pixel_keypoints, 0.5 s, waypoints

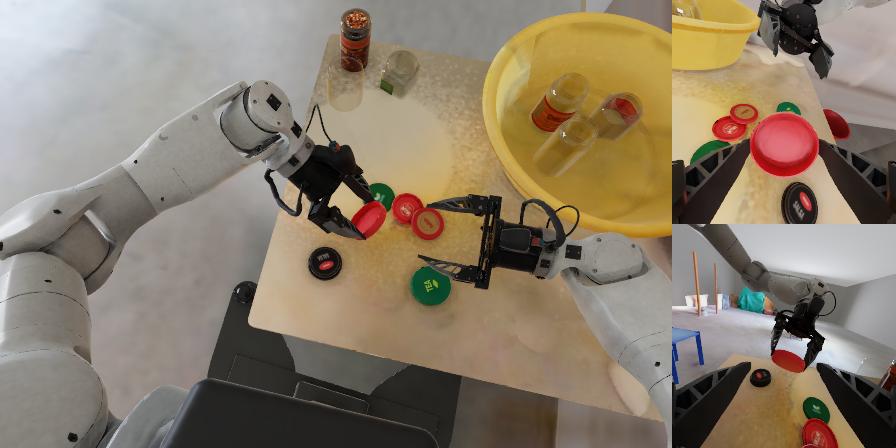R 154 17 728, -97 -16 19, 19 -97 16, 82. L 47 -11 784, 68 60 43, -28 75 -60, 73. Camera 860, 0 -33 -94

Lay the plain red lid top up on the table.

R638529518558556502570460503 L450458508516513433522474454
